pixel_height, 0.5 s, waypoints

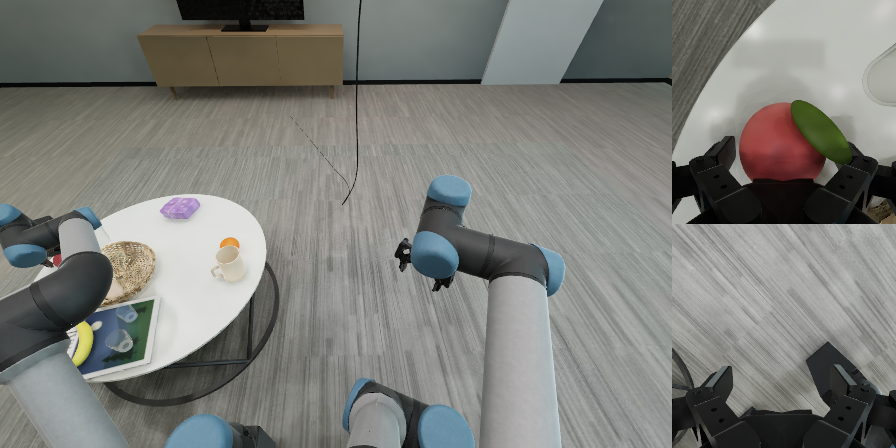R 216 630 419, 1 100 -1, 76 -1 -65, 85. L -976 848 639, -12 97 20, 85 0 53, 85. Camera 881, 0 72 70, 100 0 0

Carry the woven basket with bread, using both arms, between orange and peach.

R419278252 L056250094500500500501
